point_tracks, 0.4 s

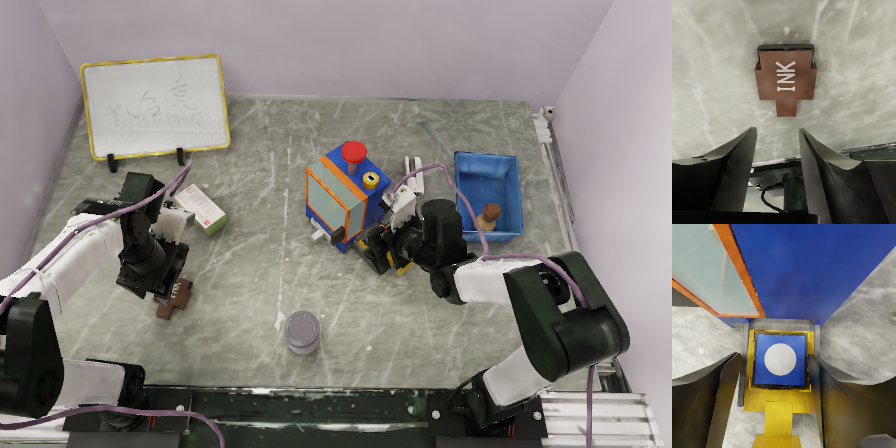R 88 32 1021, -61 -31 73, 74 -56 37, 66. L -327 124 929, 0 40 92, 95 28 -12, 42. Camera 938, 4 -52 -86
0: (424.0, 262.3, 0.934)
1: (364.7, 252.6, 1.005)
2: (394.9, 228.0, 1.037)
10: (132.0, 271.4, 0.819)
11: (171.8, 297.4, 0.925)
12: (140.6, 287.4, 0.932)

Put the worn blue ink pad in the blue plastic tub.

0: (423.3, 260.0, 0.935)
1: (364.7, 249.8, 1.008)
2: (395.9, 225.8, 1.040)
10: (132.0, 271.4, 0.819)
11: (171.7, 297.3, 0.925)
12: (140.6, 287.4, 0.932)
